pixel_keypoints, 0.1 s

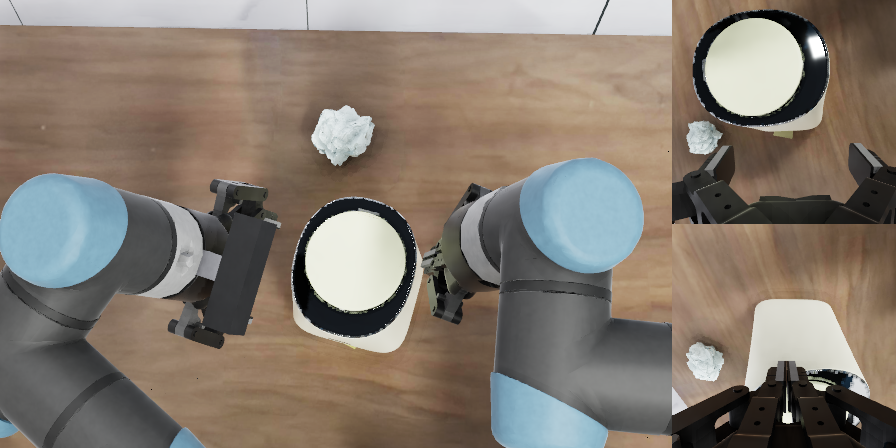R 96 35 908, -24 15 96, -31 93 -22, 1. L -76 43 905, 39 14 91, -28 96 -3, 85. Camera 1087, 0 -38 -92

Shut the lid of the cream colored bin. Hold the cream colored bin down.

R651532500605544499599568500 L367562503416670501444500506
